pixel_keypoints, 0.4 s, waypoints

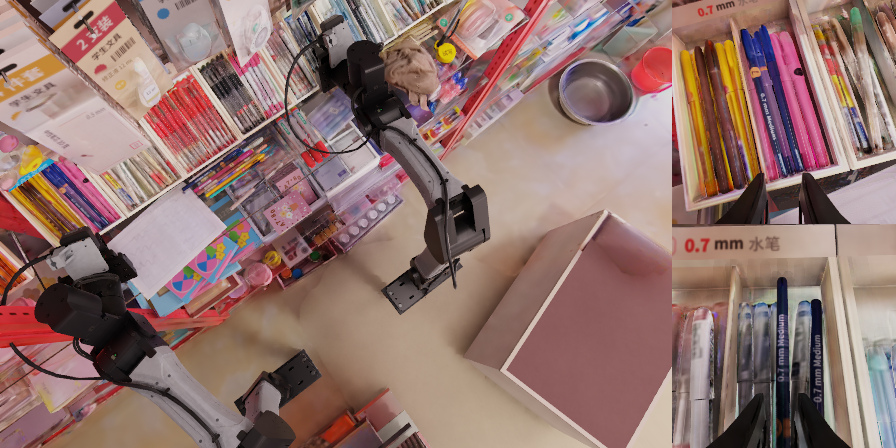R -39 -374 835, -57 -71 40, 81 -57 13, 17. L -440 33 717, -47 -70 53, 88 -39 26, 18. Camera 802, 0 -22 -98

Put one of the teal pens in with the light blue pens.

R527341426474324440485296435 L269606500268522499250532501
